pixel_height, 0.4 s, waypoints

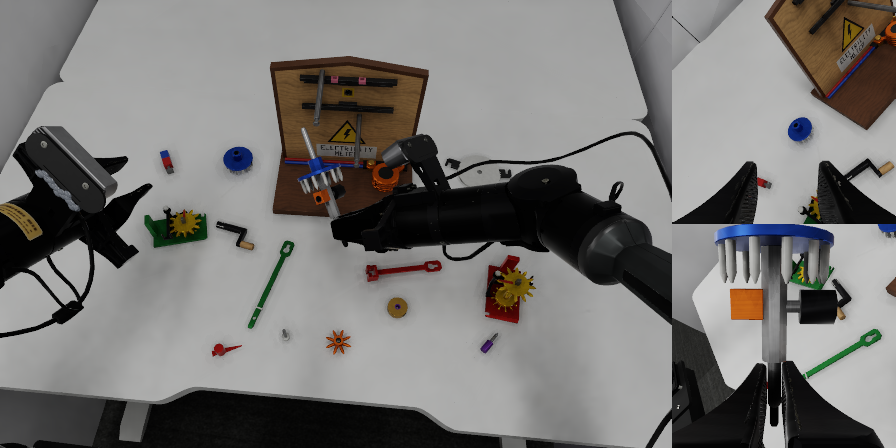R 10 487 279, -84 50 19, 49 59 63, 6. L -228 431 306, 34 51 79, 63 50 -59, 31. Camera 702, 0 87 50, 100 0 0

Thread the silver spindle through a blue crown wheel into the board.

R342202203446523539494 L111196228515490483501
